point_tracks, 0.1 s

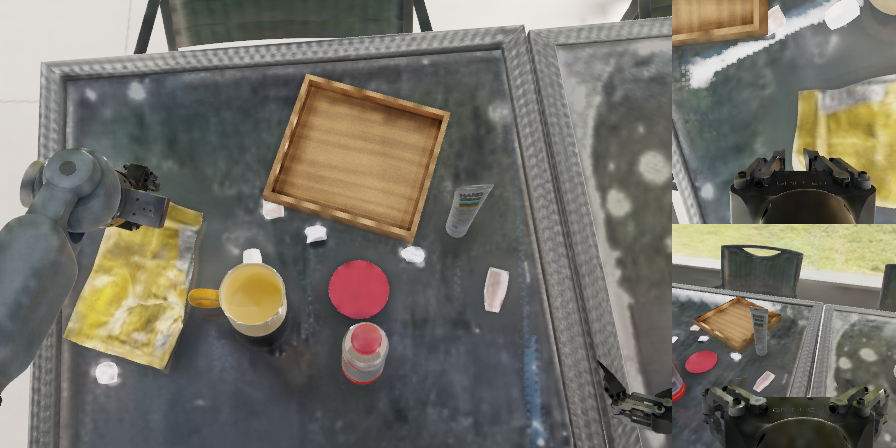R 354 143 983, -28 -54 80, 94 -32 12, 102. L -273 -40 1265, 11 -2 99, -25 97 5, 23. Camera 1211, 0 -34 -94
0: (700.8, 418.8, 0.888)
1: (589.8, 362.8, 0.976)
2: (682.7, 327.9, 0.991)
10: (127.3, 196.8, 1.146)
11: (152.1, 211.2, 1.266)
12: (158.9, 183.7, 1.264)

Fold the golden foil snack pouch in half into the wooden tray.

10: (128.6, 198.5, 1.152)
11: (153.4, 211.4, 1.272)
12: (159.6, 186.6, 1.270)
